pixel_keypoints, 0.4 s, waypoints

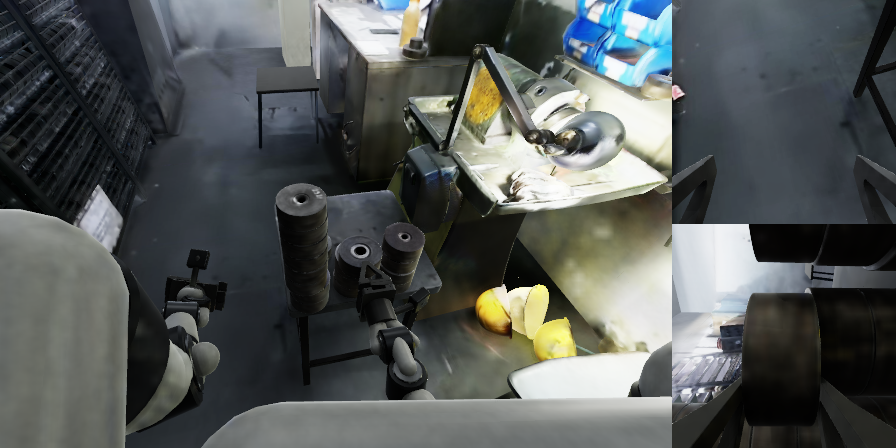R 66 105 730, -19 -67 71, -3 73 68, 42. L -345 163 857, -15 -5 99, 98 15 16, 89. Base. Camera 723, 4 -72 -69

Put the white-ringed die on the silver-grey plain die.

R544654512530572518528591504 L354613500389598500346590499 B500500500
